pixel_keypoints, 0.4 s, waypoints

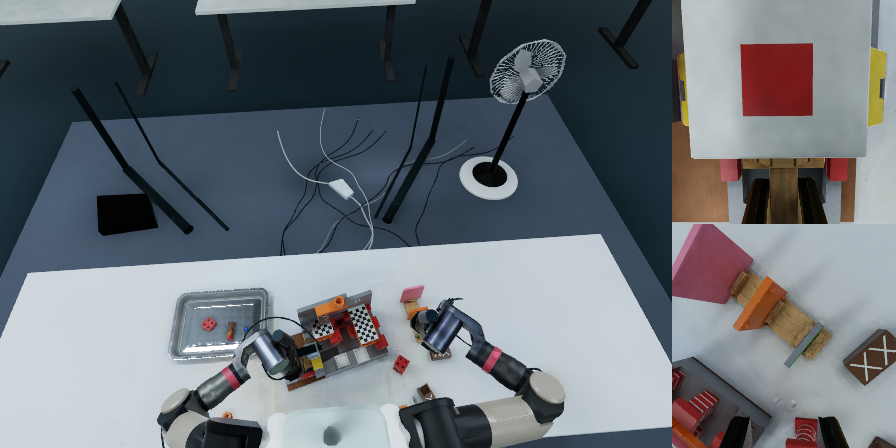R 289 343 1290, -1 27 96, 76 62 -16, 40. L -134 475 1342, 26 46 85, 34 78 -53, 16. Camera 1426, -2 -57 -82

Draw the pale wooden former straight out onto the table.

R597656500582649499594664501 L446699500460714502458703498
